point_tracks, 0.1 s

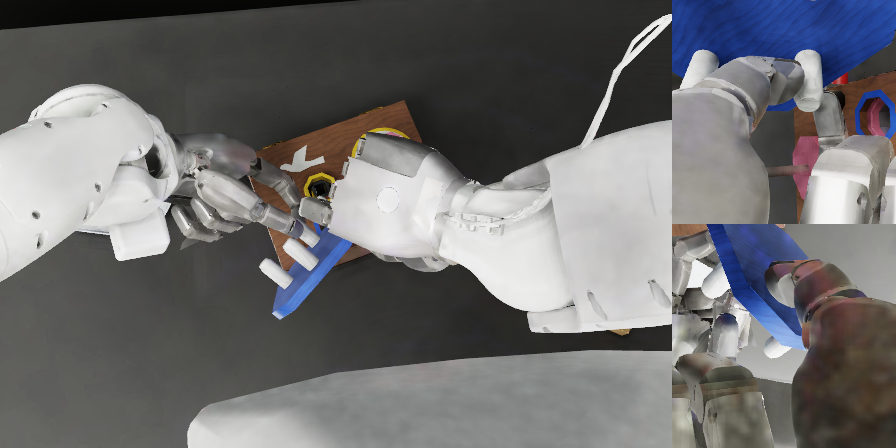R 14 -2 694, -15 1 99, 79 60 11, 29, tips -47 -79 196, -45 -113 195, -22 -77 97, -3 -81 91, 17 -86 82. L -37 2 778, 75 64 18, 0 -26 96, 13, tips -39 90 190, -39 110 191, -18 81 98, 1 83 91, 21 85 83. Camera 899, 0 -27 -96
0: (378.1, 220.2, 0.576)
1: (329.7, 205.3, 0.692)
2: (373.0, 238.5, 0.697)
3: (-0.047, -0.079, 0.196)
4: (-0.045, -0.113, 0.195)
5: (-0.022, -0.077, 0.097)
6: (-0.003, -0.081, 0.091)
7: (0.017, -0.086, 0.082)
10: (206.5, 147.9, 0.757)
11: (299.9, 222.0, 0.794)
12: (298.5, 230.8, 0.762)
13: (-0.039, 0.090, 0.190)
14: (-0.039, 0.110, 0.191)
15: (-0.018, 0.081, 0.098)
16: (0.001, 0.083, 0.091)
17: (0.021, 0.085, 0.083)

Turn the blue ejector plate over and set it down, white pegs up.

0: (384.2, 219.1, 0.554)
1: (331.4, 202.1, 0.670)
2: (380.3, 240.3, 0.676)
3: (-0.048, -0.077, 0.196)
4: (-0.045, -0.114, 0.195)
10: (195.6, 153.5, 0.737)
11: (280.0, 233.7, 0.789)
12: (279.2, 242.9, 0.771)
13: (-0.039, 0.090, 0.191)
